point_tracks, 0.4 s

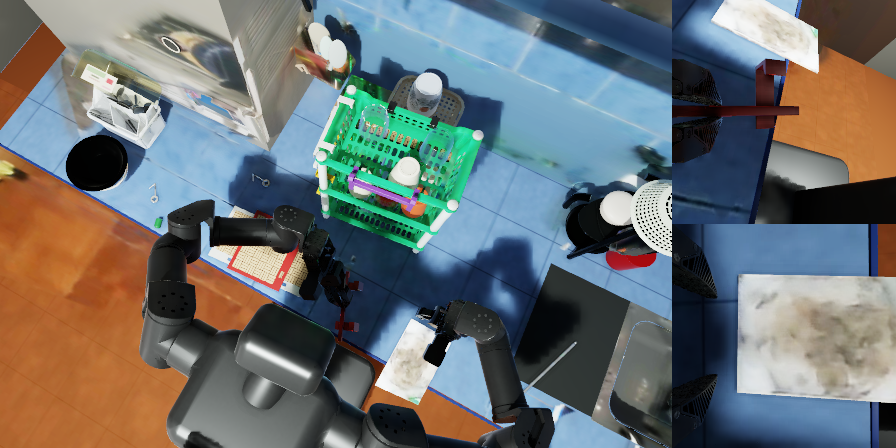R 304 308 1370, 0 27 96, -87 -47 13, 78. L 21 242 1344, 30 74 60, -90 1 44, 12. Camera 1435, 0 -27 -96
0: (444.0, 321.8, 1.254)
1: (449.2, 332.0, 1.364)
2: (420.5, 316.2, 1.376)
10: (331.0, 277.6, 1.272)
11: (338.4, 303.7, 1.351)
12: (348.0, 304.5, 1.337)

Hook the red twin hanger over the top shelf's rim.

0: (440.8, 317.3, 1.251)
1: (431.2, 319.1, 1.370)
2: (417.3, 311.4, 1.365)
10: (331.0, 273.8, 1.251)
11: (347.9, 300.2, 1.319)
12: (353.4, 300.3, 1.307)
